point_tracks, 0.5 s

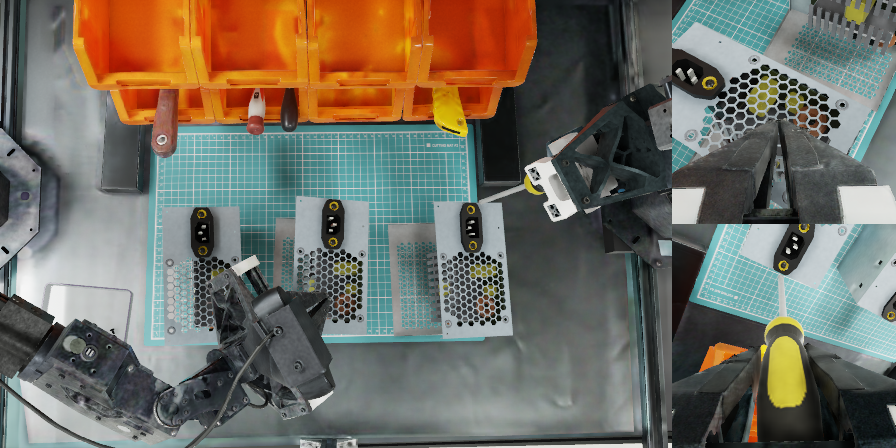R 193 -45 515, -27 15 95, -84 44 -31, 25. L -18 81 621, 59 -34 73, 50 87 0, 0. Camera 806, 2 -16 -99
0: (669.3, 129.5, 0.401)
1: (577.2, 161.2, 0.522)
2: (539.4, 182.8, 0.508)
10: (237.1, 359.9, 0.533)
11: (323.8, 310.2, 0.621)
12: (314.3, 293.6, 0.621)

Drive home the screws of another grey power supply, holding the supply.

0: (673.2, 119.5, 0.366)
1: (561.1, 160.1, 0.484)
2: (547.6, 176.6, 0.478)
10: (236.8, 360.6, 0.533)
11: (323.7, 310.9, 0.621)
12: (314.1, 294.2, 0.621)
